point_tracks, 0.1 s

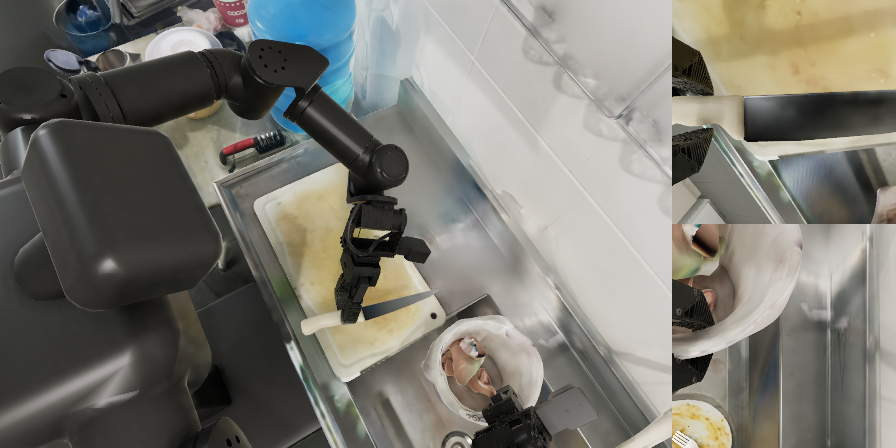R 344 342 788, 43 12 89, 46 82 -34, 9. L 11 195 871, -25 82 52, 20 57 -80, 32. Camera 1080, 0 -38 -93
0: (511.8, 421.0, 0.681)
1: (510.4, 394.5, 0.793)
2: (519.6, 409.1, 0.783)
10: (356.9, 273.1, 0.809)
11: (343.9, 325.1, 0.851)
12: (338.7, 306.9, 0.892)

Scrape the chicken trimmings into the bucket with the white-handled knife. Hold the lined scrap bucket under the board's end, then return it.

0: (525.4, 416.0, 0.652)
1: (523.9, 391.7, 0.762)
2: (530.7, 402.1, 0.755)
10: (353.6, 265.9, 0.811)
11: (337.5, 309.3, 0.872)
12: (336.0, 302.0, 0.888)
